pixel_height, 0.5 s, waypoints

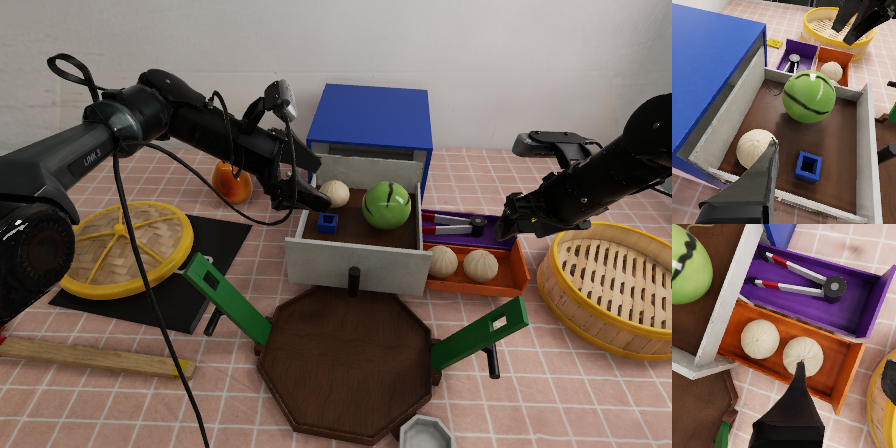R 268 385 419, -24 90 36, 96 16 24, 62. L -23 335 460, 82 56 9, 15 -6 -99, 98. Camera 510, 1 67 74, 100 -1 0

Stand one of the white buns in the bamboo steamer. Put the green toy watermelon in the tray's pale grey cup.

R503239108499473486501 L358166191498470513501
